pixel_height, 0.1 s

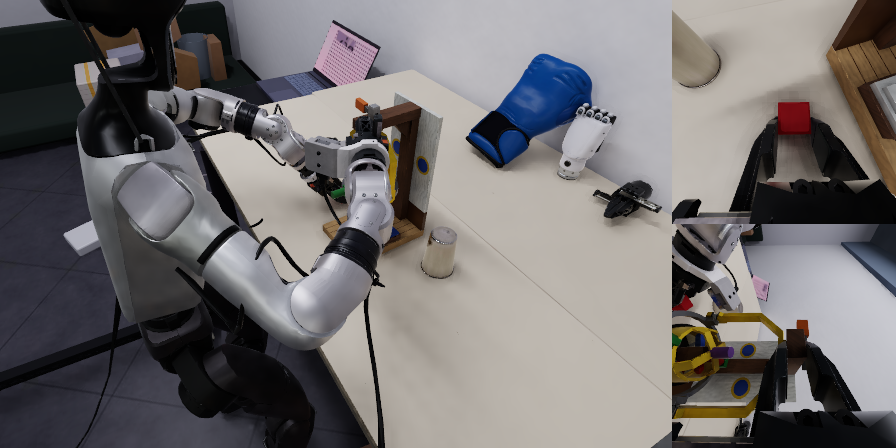R 42 330 625, -1 0 100, 0 -100 0, 18. L 13 572 765, 62 77 15, 23 0 -97, 32. Camera 585, 0 65 76, 100 1 0

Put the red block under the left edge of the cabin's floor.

R363127254500500500482 L344190025500500499468
